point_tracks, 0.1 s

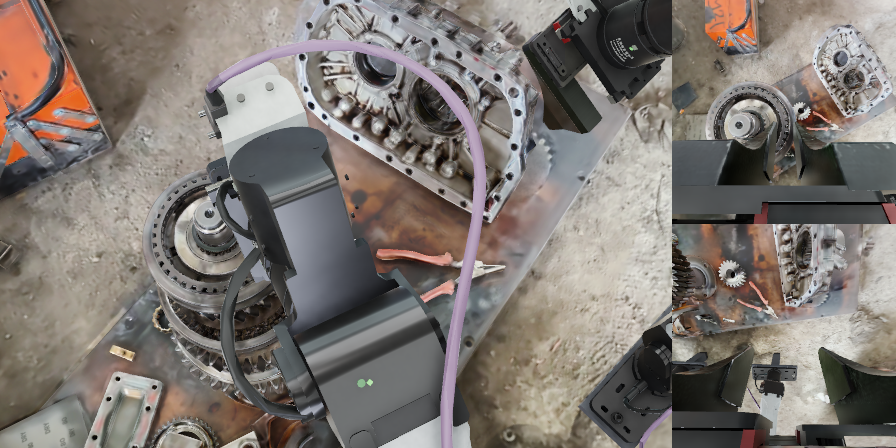R 250 -139 741, -34 3 94, 70 -65 28, 87. L -57 -17 608, -34 -48 81, 91 -40 15, 22. Camera 1049, 0 -39 -92
0: (668.8, 62.0, 0.628)
1: (546.0, 121.5, 0.726)
2: (609.3, 59.1, 0.756)
10: (312.8, 282.3, 0.512)
11: (290.9, 194.8, 0.611)
12: (245.4, 214.2, 0.605)

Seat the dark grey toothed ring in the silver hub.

0: (668.9, 62.1, 0.628)
1: (546.1, 121.6, 0.726)
2: (609.5, 59.2, 0.756)
10: (332.2, 314.6, 0.475)
11: (308.9, 200.9, 0.568)
12: (243.2, 228.6, 0.559)
